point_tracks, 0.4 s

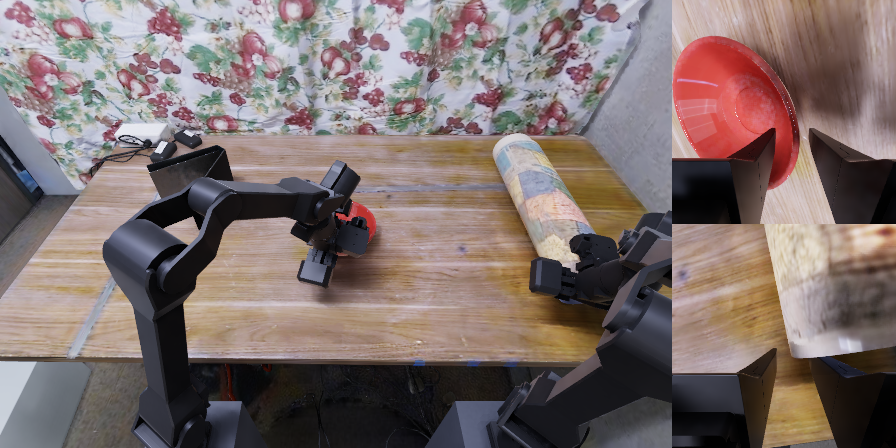R 431 130 694, 0 32 95, 97 22 -8, 28. L -12 54 780, 13 36 92, -27 91 -32, 29. Camera 651, -1 -69 -72
0: (607.9, 282.3, 0.581)
1: (550.5, 289.7, 0.696)
2: (576.6, 295.7, 0.693)
10: (321.1, 230.1, 0.669)
11: (327.4, 260.4, 0.772)
12: (333.7, 238.8, 0.787)

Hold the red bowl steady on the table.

0: (626.4, 273.5, 0.528)
1: (560.2, 281.8, 0.644)
2: (588.3, 288.4, 0.641)
10: (313.4, 214.6, 0.618)
11: (321.3, 249.4, 0.721)
12: (327.7, 226.4, 0.737)
